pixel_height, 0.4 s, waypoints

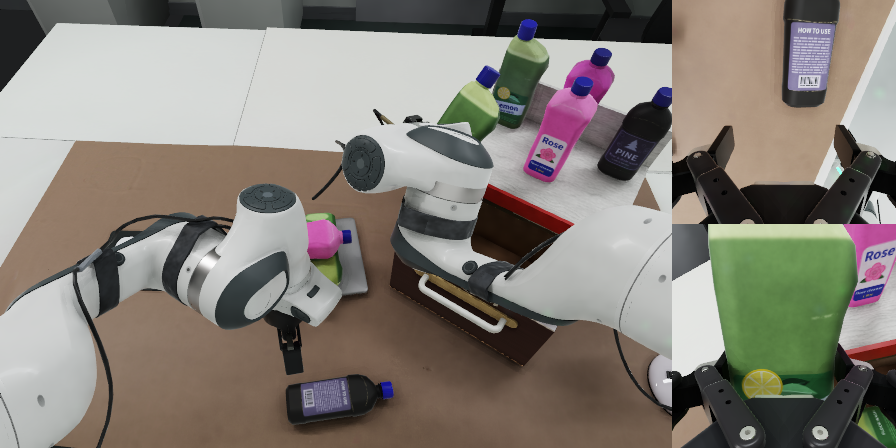R 209 590 627, 53 53 66, 70 18 -70, 83. L -84 766 308, 1 99 -16, 18 -16 -97, 88. Camera 924, -1 80 60, 100 1 0

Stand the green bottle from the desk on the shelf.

R502095349532488451480 L334383102511507524500
